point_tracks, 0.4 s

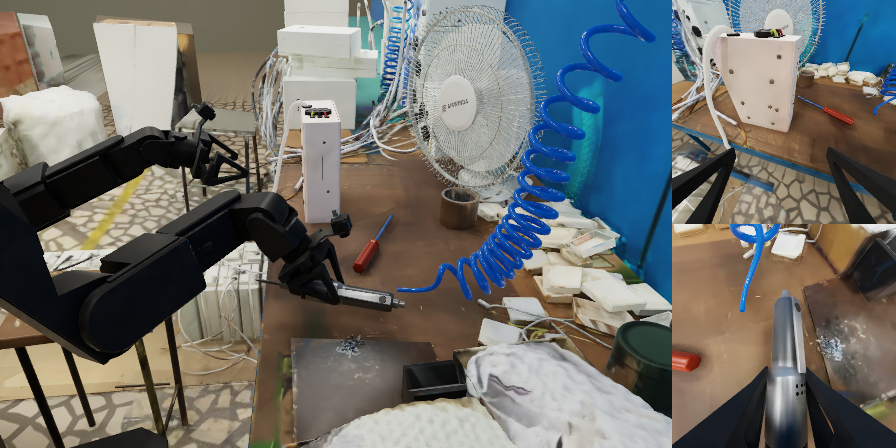R -1 111 821, 64 73 24, -21 47 -86, 39. L -204 -123 1024, 87 16 47, 36 44 -82, 99. Camera 546, 0 -88 -48
0: (287.1, 238.5, 0.792)
1: (339.0, 280.8, 0.846)
2: (331.5, 301.5, 0.796)
10: (177.8, 151.0, 0.968)
11: (243.0, 174.6, 0.975)
12: (231.7, 154.8, 1.073)

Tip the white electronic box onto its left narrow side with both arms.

0: (283.7, 217.7, 0.816)
1: (331.8, 259.7, 0.871)
2: (332.2, 266.0, 0.853)
10: (189.6, 149.7, 1.023)
11: (250.0, 175.1, 1.029)
12: (243.5, 145.0, 1.115)
